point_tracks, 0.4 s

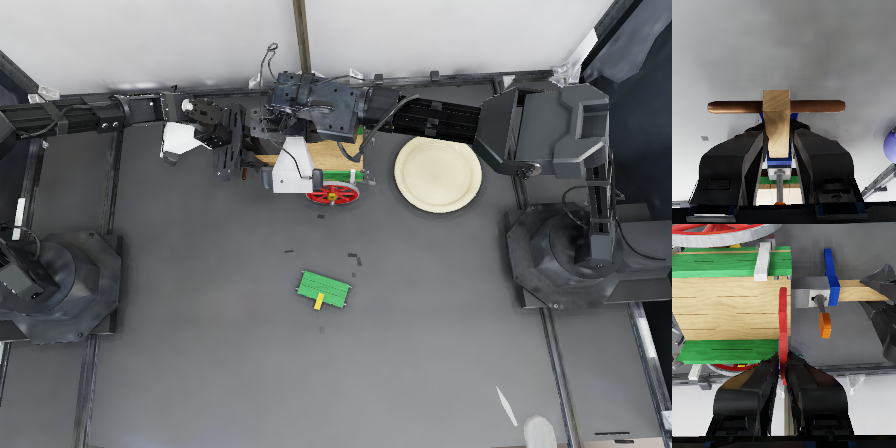R -59 -157 751, 1 5 100, -100 -1 1, 4. L -149 -128 837, 47 28 84, 1 -95 31, 15. Camera 810, -1 -31 -95
0: (296.2, 114.8, 0.631)
1: (309.9, 136.0, 0.751)
2: (296.4, 135.8, 0.751)
10: (218.6, 132.0, 0.736)
11: (261.6, 151.7, 0.842)
12: (260.5, 167.8, 0.831)

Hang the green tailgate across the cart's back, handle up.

0: (296.8, 129.5, 0.646)
1: (309.6, 142.7, 0.766)
2: (298.7, 142.7, 0.766)
10: (218.6, 132.0, 0.736)
11: (261.4, 155.1, 0.840)
12: (260.8, 164.2, 0.834)
